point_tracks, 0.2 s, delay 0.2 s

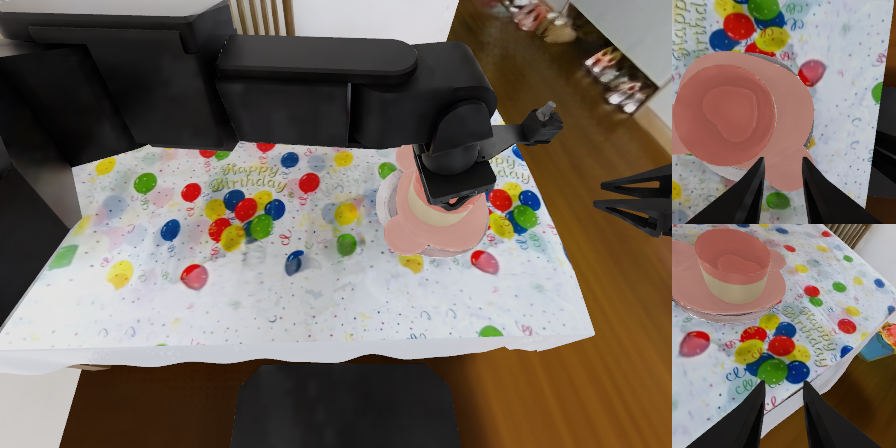R 391 -41 430, -62 -20 76, 51 -84 19, 29. L 152 -39 400, 32 43 84, 11 87 -48, 29. Base. Camera 473, 0 -50 -86
0: (746.7, 209.0, 0.338)
1: (602.1, 209.8, 0.425)
2: (613.5, 181.7, 0.434)
10: (449.3, 133.9, 0.298)
11: (454.8, 210.6, 0.388)
12: (444.1, 180.6, 0.412)
base: (0.000, 0.000, 0.000)

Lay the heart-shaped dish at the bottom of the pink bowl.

0: (746.6, 209.0, 0.338)
1: (602.0, 210.1, 0.425)
2: (613.6, 181.5, 0.435)
10: (426.8, 169.5, 0.271)
11: (440.2, 245.8, 0.358)
12: (430.1, 210.6, 0.383)
base: (0.000, 0.000, 0.001)
